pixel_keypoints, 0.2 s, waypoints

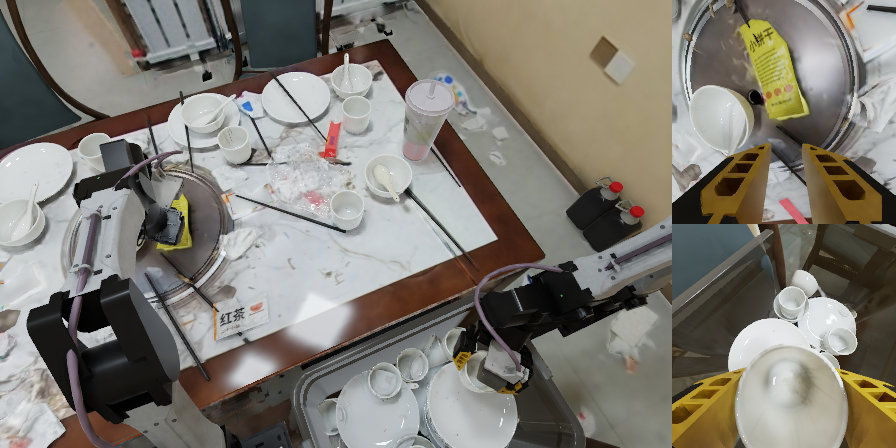R 275 287 735, -35 86 37, -87 -45 22, 73. L -344 15 771, -18 26 95, 97 20 13, 30. Camera 1100, 0 -47 -88

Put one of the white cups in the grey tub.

R682663506673752504632724496 L297469508327502506300498502
